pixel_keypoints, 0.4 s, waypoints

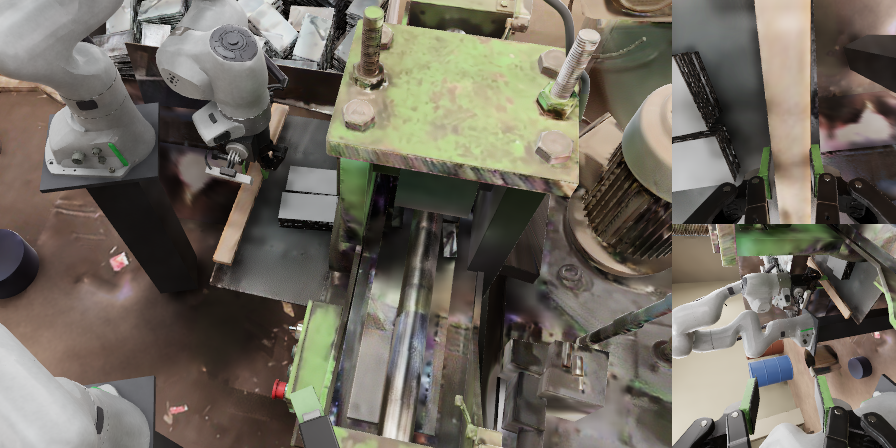R -24 184 542, -29 -62 73, 11 74 67, 53. L -162 -109 1131, -3 47 88, -97 -22 8, 35. Camera 974, 0 -49 -87

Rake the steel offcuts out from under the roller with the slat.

R512911502469756505478810499 L406316374411386381421389384
